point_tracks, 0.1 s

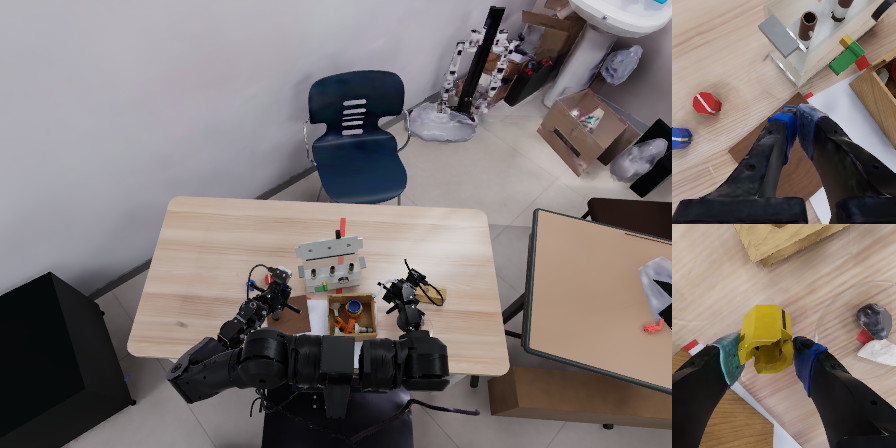R 204 253 1320, 10 33 94, 80 53 -27, 29. L -142 192 1228, 34 -18 92, 87 43 -24, 0. Camera 1324, 1 -50 -86
0: (401.7, 296.9, 1.207)
1: (393.5, 298.7, 1.327)
2: (406.4, 307.6, 1.313)
10: (268.5, 302.7, 1.117)
11: (291.2, 290.1, 1.225)
12: (285.6, 287.0, 1.230)

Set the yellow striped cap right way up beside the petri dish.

0: (406.1, 309.9, 1.187)
1: (402.3, 306.1, 1.307)
2: (411.9, 312.5, 1.298)
10: (268.4, 302.7, 1.117)
11: (291.2, 290.0, 1.225)
12: (285.5, 286.9, 1.230)
